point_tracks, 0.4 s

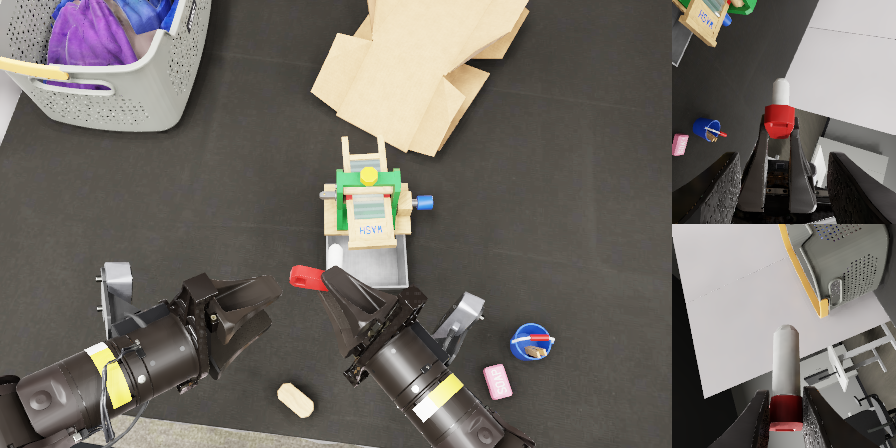R -2 60 582, -64 -70 32, -28 61 74, 16. L -70 74 540, 76 -33 56, 26 -63 -73, 45. Camera 854, 0 -36 -93
0: (417.9, 380.5, 0.544)
1: (339.5, 275.5, 0.569)
2: (329.1, 294.9, 0.596)
10: (134.8, 365.8, 0.473)
11: (266.2, 285.3, 0.516)
12: (254.0, 323.1, 0.564)

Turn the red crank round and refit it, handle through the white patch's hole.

0: (417.9, 380.7, 0.543)
1: (337.0, 280.2, 0.574)
2: (331.3, 290.9, 0.589)
10: (171.5, 348.5, 0.493)
11: (294.6, 271.0, 0.535)
12: (279.5, 307.4, 0.585)
